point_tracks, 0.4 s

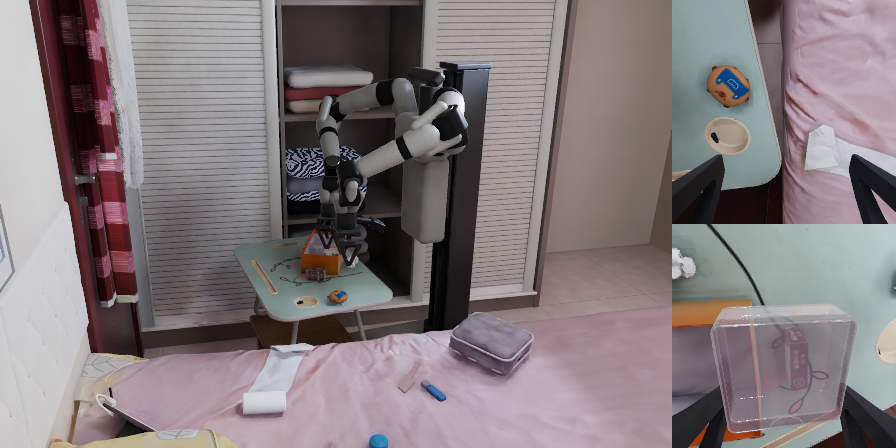R -24 63 1955, -3 98 19, -15 18 -97, 66. L 27 91 1699, -1 94 34, 21 33 -92, 79. Camera 851, 0 -94 -34
0: (329.7, 206.9, 1.932)
1: (330.7, 240.4, 1.997)
2: (326.3, 246.1, 1.913)
10: (346.1, 216.2, 1.658)
11: (349.6, 263.2, 1.653)
12: (341.8, 249.7, 1.744)

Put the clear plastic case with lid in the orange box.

0: (324.9, 204.5, 1.978)
1: (325.1, 238.7, 2.022)
2: (322.9, 241.5, 1.977)
10: (346.1, 216.1, 1.658)
11: (349.6, 263.1, 1.653)
12: (341.7, 249.6, 1.745)
